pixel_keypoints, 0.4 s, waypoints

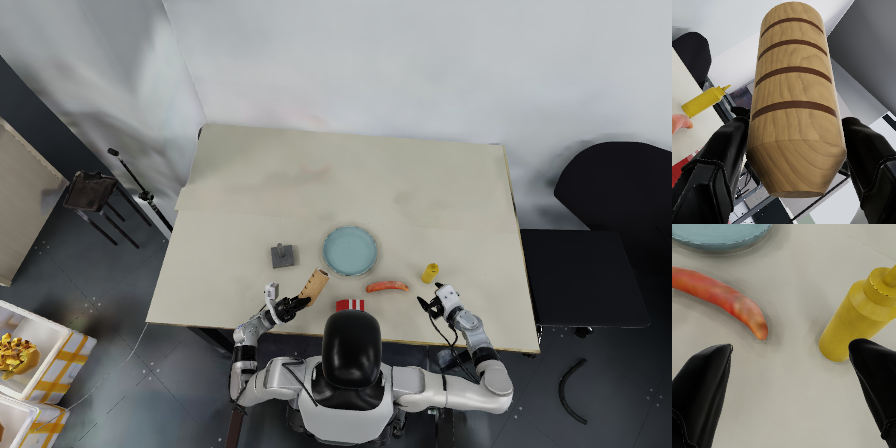R 277 205 1146, -47 -41 78, 82 -54 21, 66. L -78 203 1076, 85 -49 -17, -13 10 -99, 48. Camera 1193, 2 -47 -88

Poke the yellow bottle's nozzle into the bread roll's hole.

R634646511599605503621591501 L437637500470613504475604496
